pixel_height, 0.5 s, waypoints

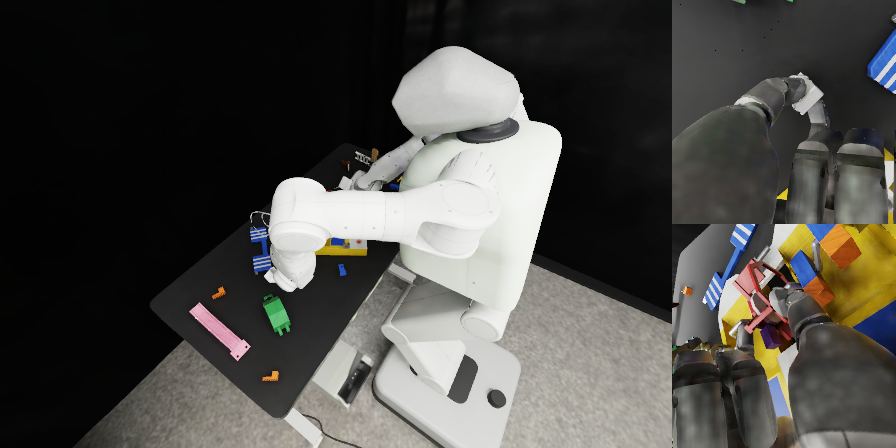R -55 852 813, -97 25 2, 3 3 100, 30, tips -46 -77 197, -45 -117 199, -24 -79 96, -4 -83 91, 16 -88 80. L -176 899 572, -50 87 0, -3 -2 100, 9, tips -40 85 192, -41 102 192, -25 76 100, -5 79 94, 14 83 85. Camera 935, 0 74 67, 100 0 0

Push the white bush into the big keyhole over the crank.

R322217083500500500485t500500500i500500500r500500500l500500500 L285275044500500500491
